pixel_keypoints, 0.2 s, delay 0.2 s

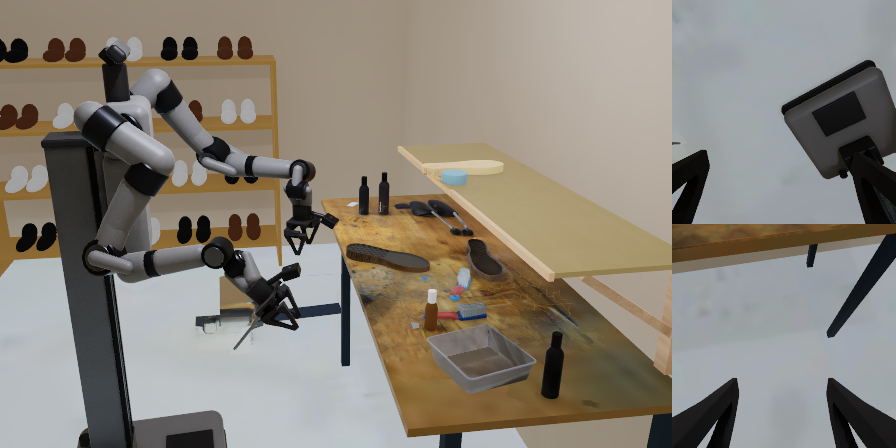R -98 230 1553, 73 65 20, -5 34 -94, 57. L -99 67 1959, 1 94 34, -32 33 -89, 89. Base. Camera 812, 0 -94 -34

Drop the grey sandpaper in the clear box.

R422595500461631502457655498 L466477500 B519497505
